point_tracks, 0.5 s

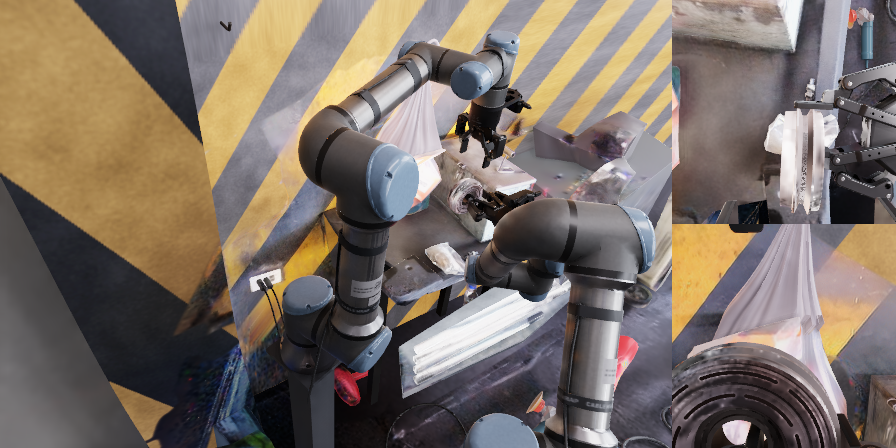R 386 -86 1361, -50 -56 66, 87 -31 38, 44. L 362 -171 1272, -1 74 68, 54 57 -61, 79. Camera 1041, 0 -76 -64
0: (504.8, 216.8, 1.281)
1: (465.0, 196.5, 1.349)
2: (482.3, 189.9, 1.373)
10: (483.9, 118.4, 1.191)
11: (488.0, 168.2, 1.242)
12: (460.9, 149.8, 1.302)

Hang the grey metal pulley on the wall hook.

0: (504.8, 216.9, 1.282)
1: (470.4, 194.5, 1.356)
2: (476.9, 192.0, 1.366)
10: (483.5, 121.2, 1.196)
11: (487.8, 171.8, 1.240)
12: (461.7, 153.7, 1.306)
